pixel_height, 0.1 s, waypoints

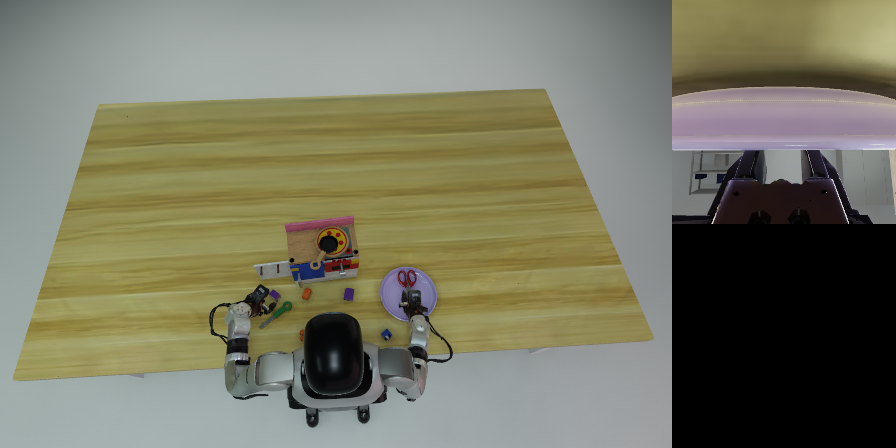R 235 1272 396, -6 50 87, -100 0 -7, 23. L -240 1236 364, 38 76 53, -81 0 58, 53. Camera 1299, -1 89 46, 100 1 0

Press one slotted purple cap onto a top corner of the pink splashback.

R410300045499499501499 L268299062500500500499
